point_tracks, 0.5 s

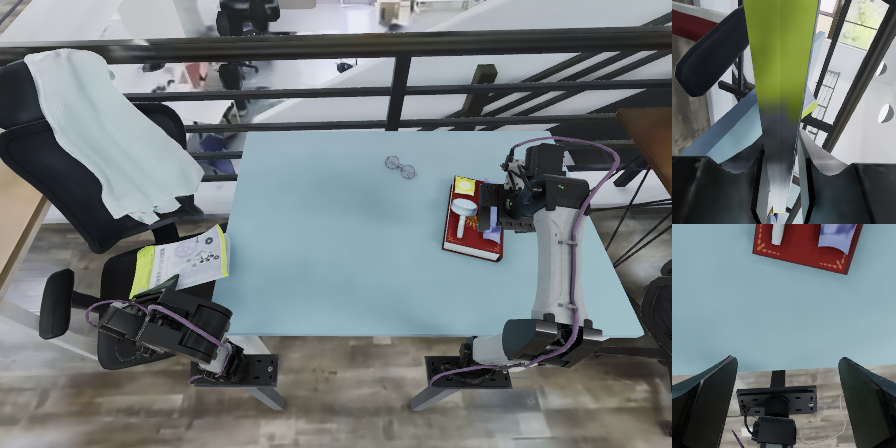R 383 6 826, 4 9 100, 100 6 -5, 82. L -442 159 968, -17 -54 82, -18 -80 -57, 20. Camera 974, -1 -55 -84
0: (523.7, 221.6, 0.707)
1: (476.8, 225.3, 0.829)
2: (520.9, 227.8, 0.824)
10: (166.0, 314.3, 0.869)
11: (172.6, 276.3, 0.957)
12: (178.9, 286.5, 0.979)

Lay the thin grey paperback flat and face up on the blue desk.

0: (523.7, 221.6, 0.707)
1: (476.6, 225.4, 0.829)
2: (521.0, 227.8, 0.824)
10: (185.0, 298.0, 0.871)
11: (191.8, 260.9, 0.956)
12: (194.3, 266.0, 0.969)
